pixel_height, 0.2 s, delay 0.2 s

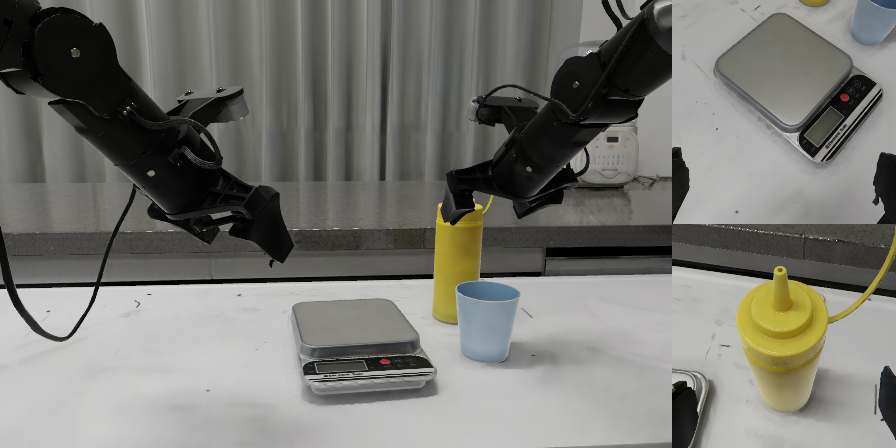R 190 123 660, -23 65 73, 95 0 30, 98. L -91 120 491, 46 71 53, 76 0 -65, 98. Camera 291, 0 21 98, 100 0 0

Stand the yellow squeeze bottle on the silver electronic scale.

R465229134501499500501 L241240170500500500501
